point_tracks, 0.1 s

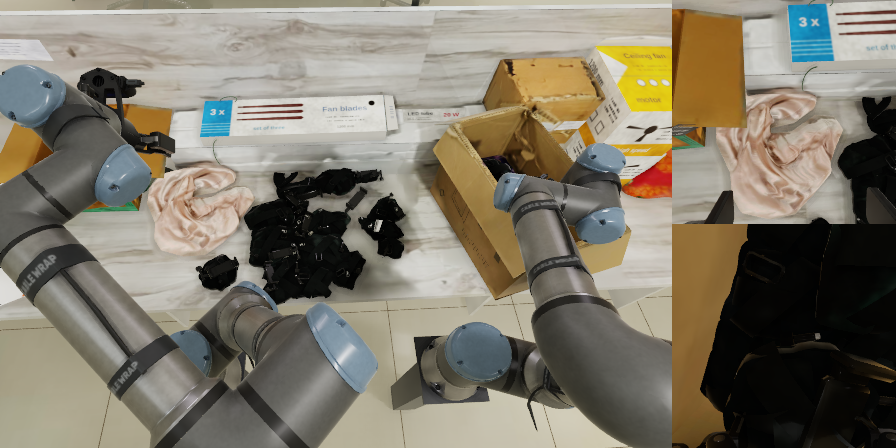R 502 55 980, -4 58 81, 77 -50 40, 70. L -385 -145 774, -2 5 100, 100 -2 2, 88. Camera 1007, 2 -50 -87
0: (553.2, 217.5, 0.883)
1: (519.9, 254.4, 0.962)
2: (539.5, 236.2, 0.998)
10: (114.9, 137.1, 0.654)
11: (174.3, 152.7, 0.775)
12: (121.2, 153.8, 0.773)

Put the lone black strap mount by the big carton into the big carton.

0: (552.5, 218.6, 0.885)
1: (523.9, 251.2, 0.972)
2: (534.8, 241.2, 0.992)
10: (114.9, 137.1, 0.654)
11: (174.4, 152.7, 0.775)
12: (121.2, 153.7, 0.773)
